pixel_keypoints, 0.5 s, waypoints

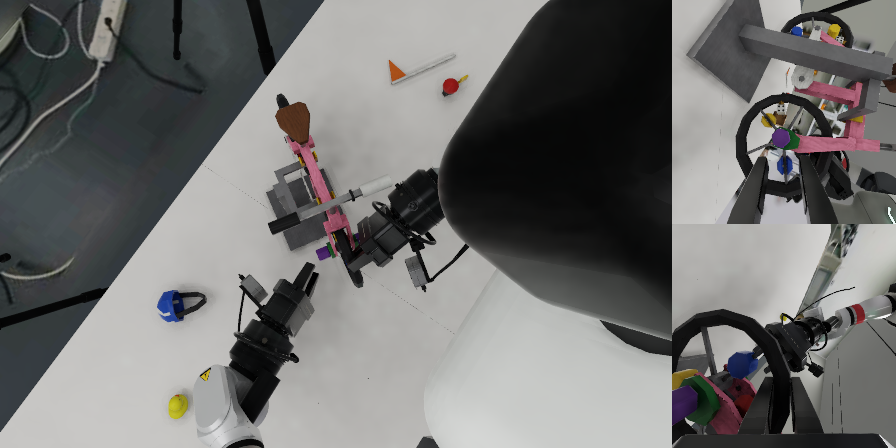R 31 62 744, -74 63 25, 1 38 -93, 17. L -44 93 792, 41 -82 40, -15 -50 -86, 31. Camera 928, 0 -16 -99

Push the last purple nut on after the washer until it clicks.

R568475503516541487516547507 L446666500473566497479584503
